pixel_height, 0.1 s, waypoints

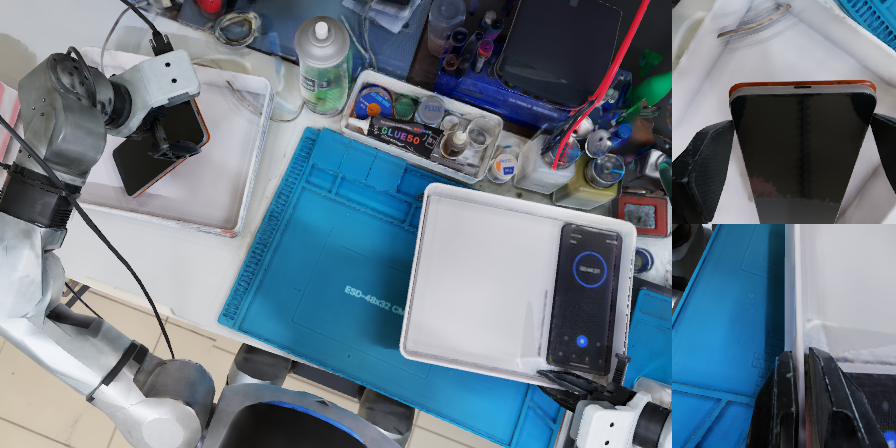R 251 672 -80, -70 63 33, 19 -29 94, 7. L -192 640 233, 40 91 15, 39 -2 -92, 74. Camera 765, 0 99 16, 100 0 0

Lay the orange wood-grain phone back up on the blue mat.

R545379092500498500493 L193129215524518434458
